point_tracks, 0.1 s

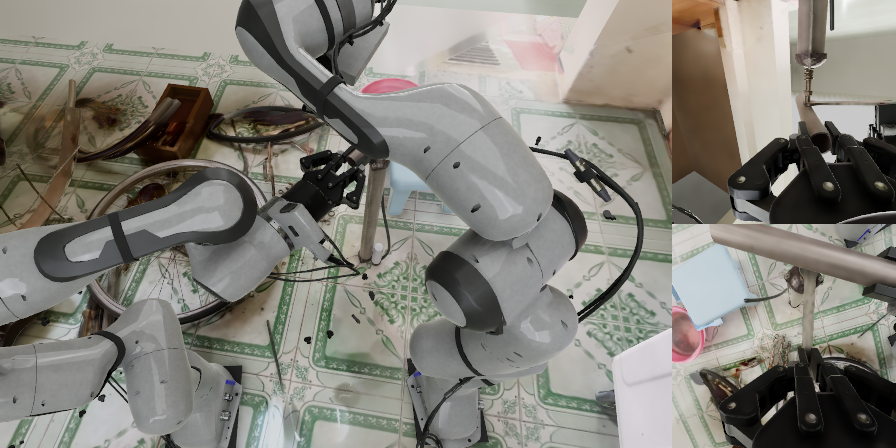R -5 -205 796, 18 51 84, -44 80 -39, 12. L 41 -123 739, 67 -65 35, -74 -59 32, 27. Camera 1131, -2 -52 -86
0: (319.9, 66.6, 0.695)
1: (336.9, 112.5, 0.802)
2: (329.6, 124.1, 0.790)
10: (312.6, 197.7, 0.696)
11: (348.9, 148.8, 0.746)
12: (368.6, 162.7, 0.731)

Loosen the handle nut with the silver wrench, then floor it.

0: (320.1, 66.7, 0.695)
1: (335.8, 114.7, 0.800)
2: (331.1, 122.0, 0.792)
10: (312.6, 196.6, 0.697)
11: (354.3, 151.8, 0.743)
12: (362.7, 157.7, 0.737)
